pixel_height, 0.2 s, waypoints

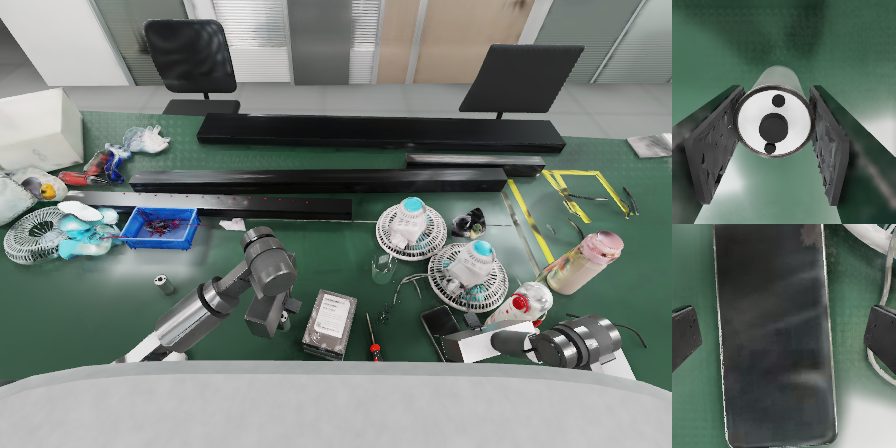R 309 785 288, -10 91 41, 97 0 25, 94. L -125 752 315, 0 100 0, -25 0 -97, 33. Base. Head 0 52. Camera 835, 1 77 63, 100 -1 0

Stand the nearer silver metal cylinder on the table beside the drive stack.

R457335051500500500499 L291321070500502500467 B500500500 E500500
